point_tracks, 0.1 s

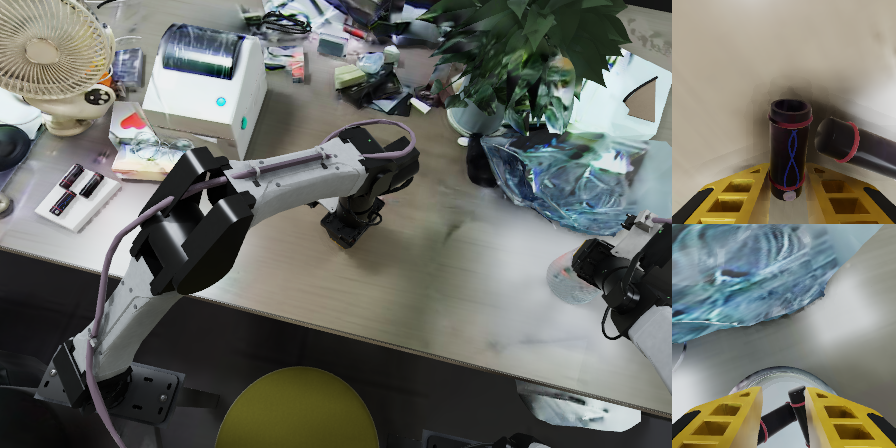R 452 57 684, 33 -22 92, 84 52 -18, 25. L 23 17 755, -7 42 90, 62 -69 37, 18. Camera 698, 7 -43 -90
0: (622.6, 282.4, 0.574)
1: (587.1, 250.5, 0.688)
2: (612.2, 264.4, 0.680)
10: (355.5, 202.8, 0.647)
11: (354.3, 225.8, 0.762)
12: (342.0, 240.0, 0.748)

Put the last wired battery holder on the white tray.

0: (627.8, 280.1, 0.564)
1: (593.0, 246.0, 0.676)
2: (618.6, 260.1, 0.668)
10: (355.5, 199.2, 0.635)
11: (353.5, 225.1, 0.748)
12: (345.3, 234.6, 0.739)
